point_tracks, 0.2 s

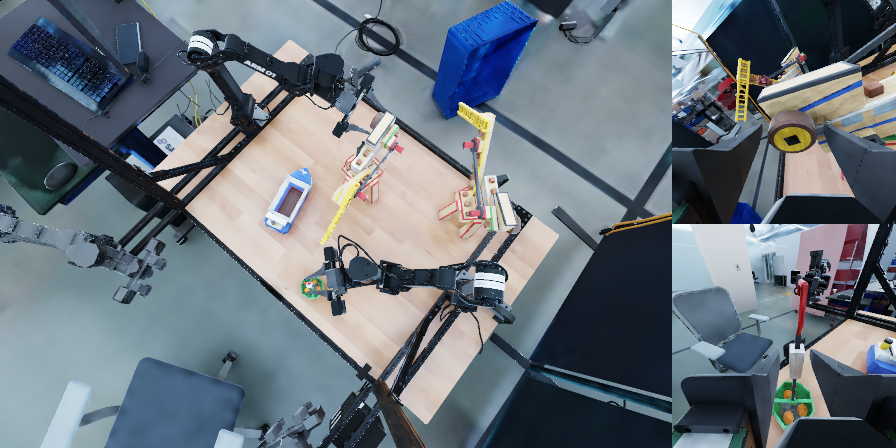R -73 172 949, -96 19 22, -14 -96 24, 33. L 113 -294 949, 85 51 9, -51 79 33, 69. Camera 1109, 0 -24 -97
0: (350.9, 278.1, 0.922)
1: (311.2, 294.2, 0.943)
2: (309.0, 275.5, 0.955)
10: (339.6, 97.4, 0.938)
11: (367.3, 134.3, 0.964)
12: (384.5, 106.2, 0.935)

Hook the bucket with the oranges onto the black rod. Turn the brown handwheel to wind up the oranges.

0: (351.0, 278.1, 0.922)
1: (310.6, 288.4, 0.946)
2: (309.7, 281.3, 0.951)
10: (339.6, 97.5, 0.938)
11: (371.1, 128.1, 0.957)
12: (380.6, 112.5, 0.941)
